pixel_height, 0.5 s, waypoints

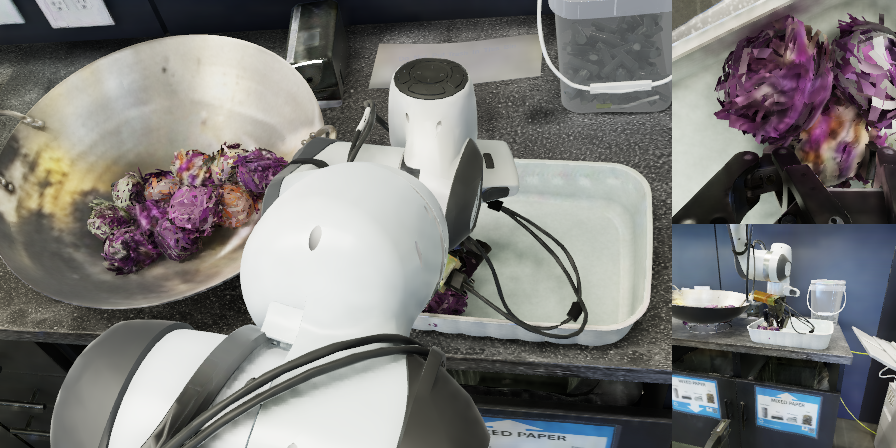R -46 846 572, -8 99 6, -77 -10 63, 46. Camera 873, -17 78 61, 98 21 0

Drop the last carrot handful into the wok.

R392249138499500500460
